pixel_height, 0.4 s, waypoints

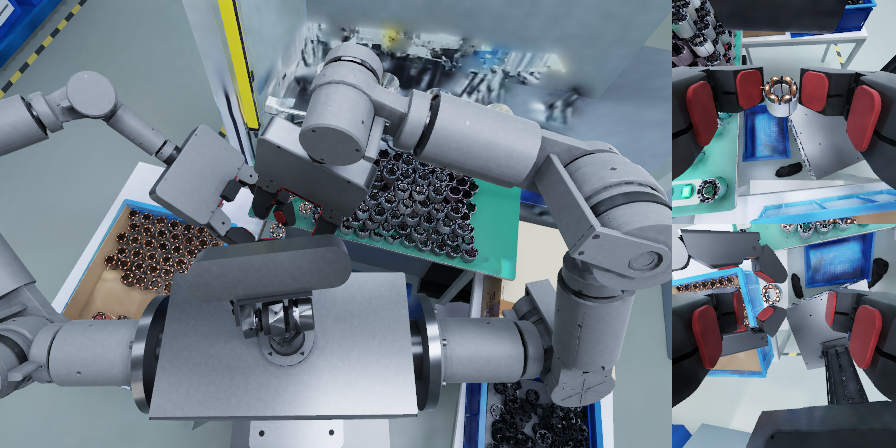R -73 743 374, -21 97 9, 90 23 -37, 106. L -101 835 382, 67 69 -27, -40 3 -92, 12. Base. Head 7 48. Camera 1216, 2 89 45, 100 -2 0

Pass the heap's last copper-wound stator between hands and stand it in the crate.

R292222477500500500500 L283237381500500500491 B500500500 E500500
